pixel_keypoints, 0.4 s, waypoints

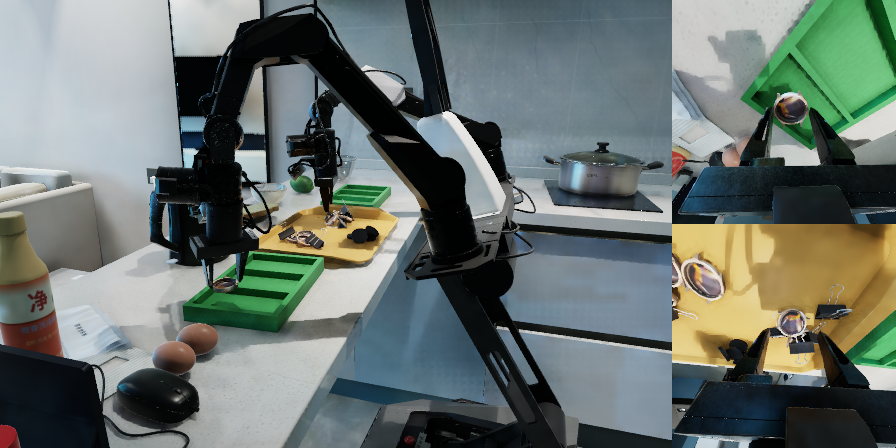R -18 -56 1345, 8 95 31, 14 -32 94, 60. L -189 95 839, -9 90 42, 87 -14 48, 44. Camera 389, 0 -96 -28

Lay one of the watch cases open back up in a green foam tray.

R492414507492484507498474501 L395503511409593506378601512
